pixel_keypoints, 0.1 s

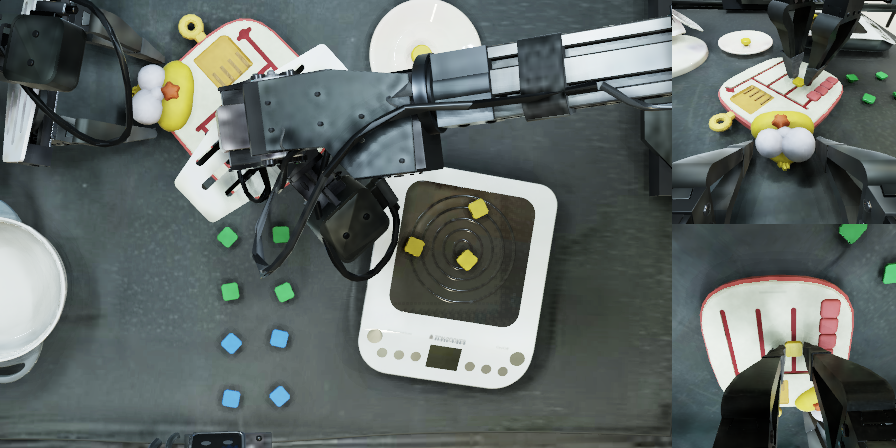R -70 -77 845, -14 -3 99, -73 68 -9, 12. L -159 -109 853, 81 14 57, -13 99 -6, 54. Camera 884, 11 0 -99

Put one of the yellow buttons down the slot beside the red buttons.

R438356497435359497418383498 L169255500308336501315275499
